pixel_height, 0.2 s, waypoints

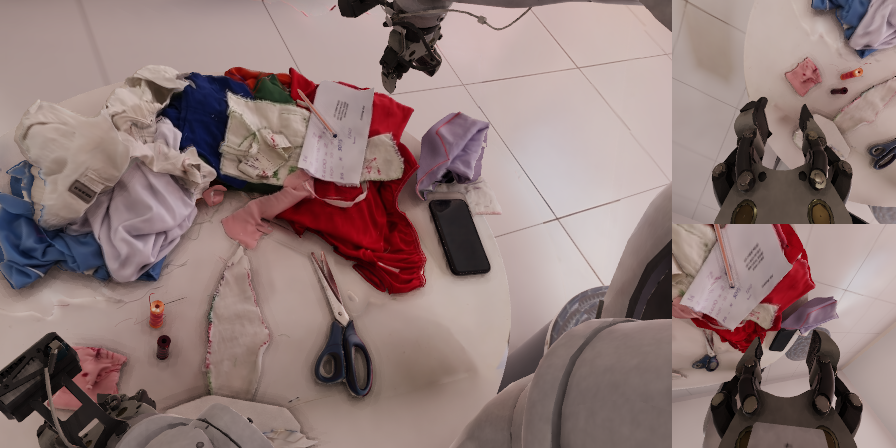R 291 600 690, 24 96 15, 72 -28 64, 64. L -75 654 142, -45 82 35, 61 0 80, 40. Camera 822, 24 81 53, 96 -28 0

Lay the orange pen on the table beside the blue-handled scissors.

R387087201508498508491 L084422168500500500502
